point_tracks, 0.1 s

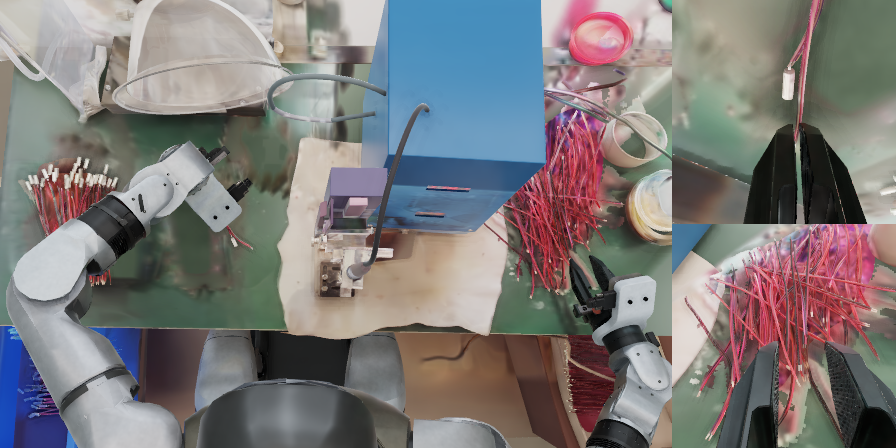R 343 57 815, -19 -79 58, 98 -17 9, 24. L -214 -72 845, -23 -8 97, -74 66 -12, 2. Camera 855, 6 -12 -99
0: (624.1, 343.5, 0.746)
1: (568.1, 267.6, 0.813)
2: (598.0, 262.0, 0.817)
10: (185.0, 173.7, 0.729)
11: (181.1, 179.1, 0.844)
12: (192.8, 169.3, 0.847)

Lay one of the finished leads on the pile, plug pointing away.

0: (646.7, 372.7, 0.705)
1: (586.3, 289.0, 0.769)
2: (617.7, 282.9, 0.774)
10: (182.2, 173.6, 0.719)
11: (179.2, 180.3, 0.834)
12: (190.1, 171.1, 0.837)
